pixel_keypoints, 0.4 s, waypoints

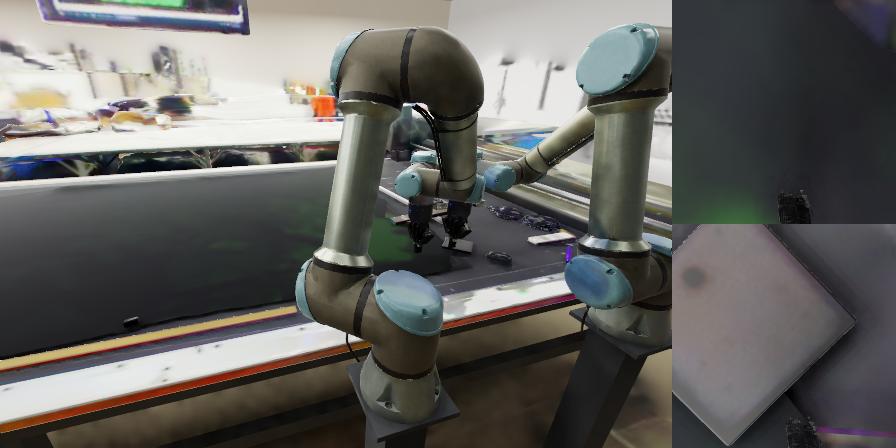R 405 70 1138, -5 93 37, 33 36 -87, 0. L 276 85 1098, 5 91 41, 33 37 -87, 1. Camera 553, 0 -92 -40

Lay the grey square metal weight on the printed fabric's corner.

R623481502611523517622534487 L584488502587542486578530518
